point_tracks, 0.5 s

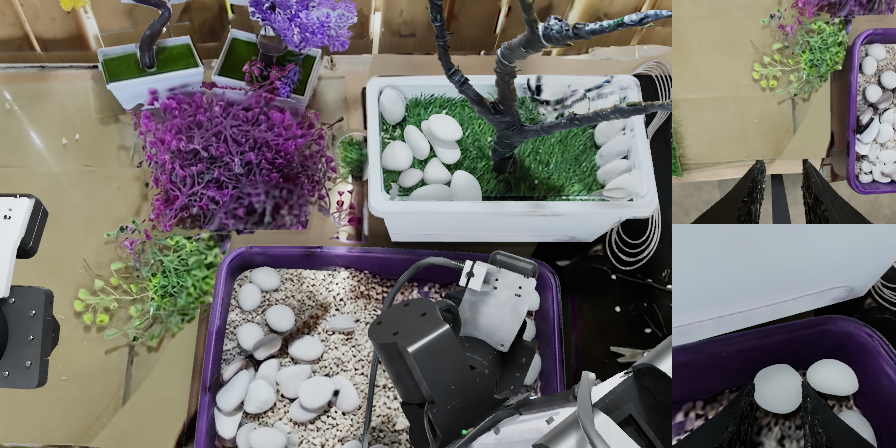R 145 74 800, 31 -48 82, 93 31 -17, 30. L -228 82 625, 12 11 99, 99 3 -13, 26. Camera 762, 0 -46 -89
0: (462.7, 379.6, 0.702)
1: (461.4, 292.2, 0.805)
2: (511.5, 309.3, 0.796)
10: (-61.9, 336.8, 0.507)
11: (61.7, 334.5, 0.622)
12: (4.2, 331.8, 0.628)

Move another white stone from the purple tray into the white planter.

0: (449.1, 372.8, 0.614)
1: (482.6, 295.6, 0.715)
2: (505.1, 302.6, 0.708)
10: (-62.0, 336.7, 0.507)
11: (61.9, 334.5, 0.622)
12: (4.2, 331.7, 0.628)
